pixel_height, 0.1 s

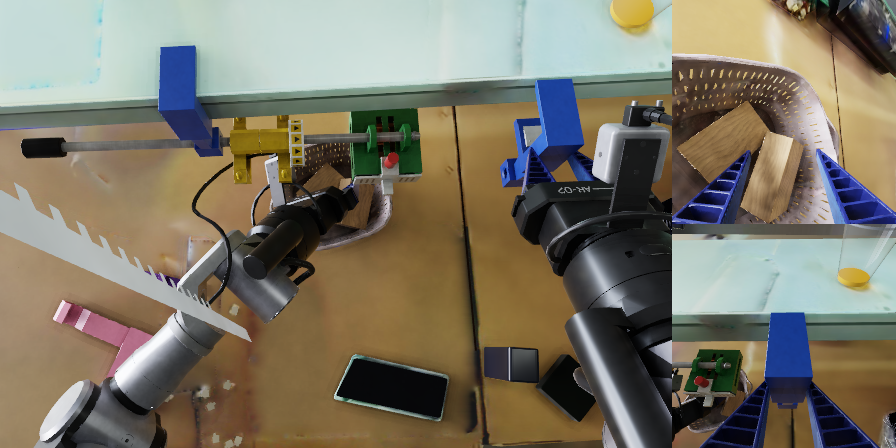R 222 486 194, -4 50 86, 100 0 4, 36. L 5 839 272, 41 61 67, 79 -60 6, 66. Camera 924, 0 97 24, 100 0 0

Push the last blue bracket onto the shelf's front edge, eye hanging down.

R552154439500500500464 L334188102494490486499
